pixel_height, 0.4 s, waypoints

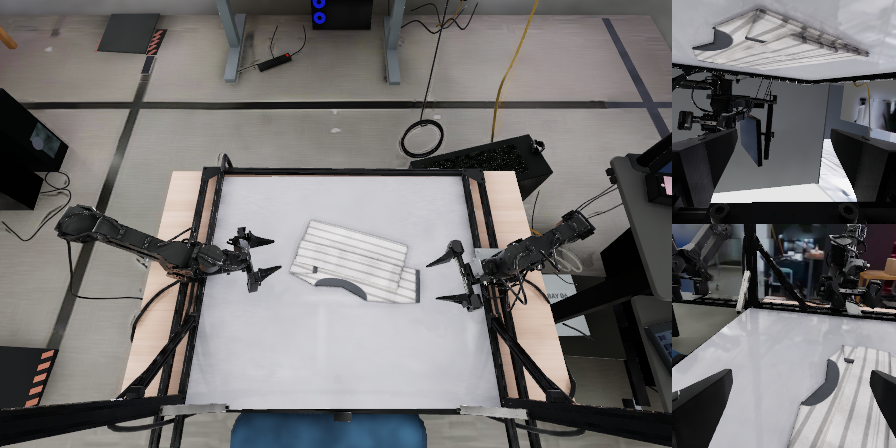R 255 850 230, -97 14 -18, -18 -3 98, 80. L -176 917 326, 91 31 28, -32 9 94, 80. Camera 1035, 0 91 42, 100 0 0

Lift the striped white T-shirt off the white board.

R430278174501505495491 L278252118502506501491
